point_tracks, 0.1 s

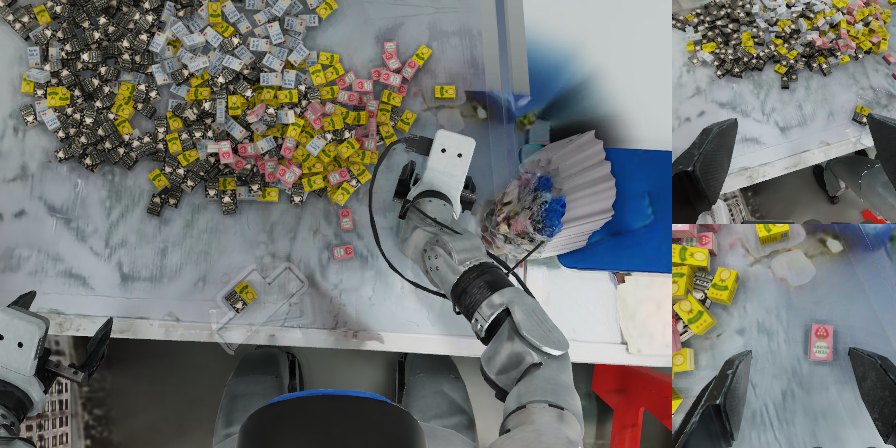R 133 -66 1078, 17 -46 87, 96 29 -4, 63. L -281 94 876, 29 -65 71, 94 33 -8, 82. Camera 1076, 0 -18 -98
0: (431.8, 214.4, 0.974)
1: (407.9, 163.5, 1.080)
2: (469.7, 181.9, 1.077)
10: (2.3, 404.8, 0.792)
11: (112.5, 330.1, 0.872)
12: (23.5, 296.7, 0.881)

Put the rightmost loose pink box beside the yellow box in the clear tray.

0: (433.5, 212.7, 0.984)
1: (410.4, 161.6, 1.090)
2: (472.3, 179.9, 1.086)
10: (2.3, 404.7, 0.792)
11: (112.6, 330.1, 0.872)
12: (23.6, 296.6, 0.880)
